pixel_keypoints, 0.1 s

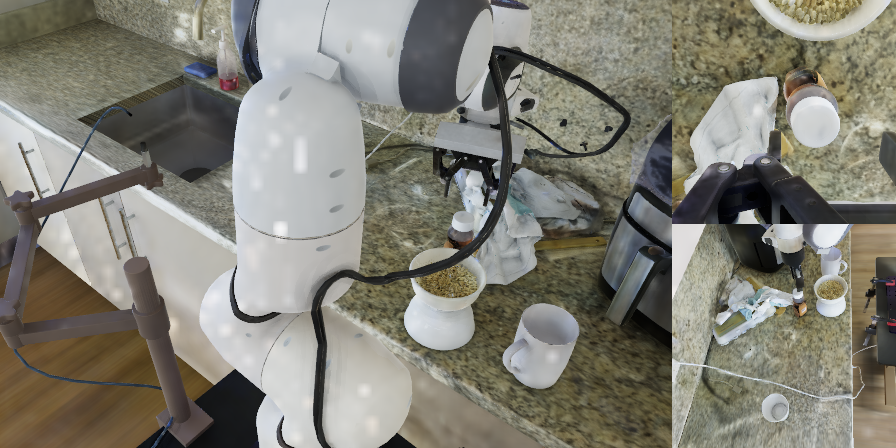R 237 -50 1041, -3 78 62, -94 -24 25, 66. Camera 816, 0 -78 -63

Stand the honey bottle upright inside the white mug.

R642372502654464503610450503
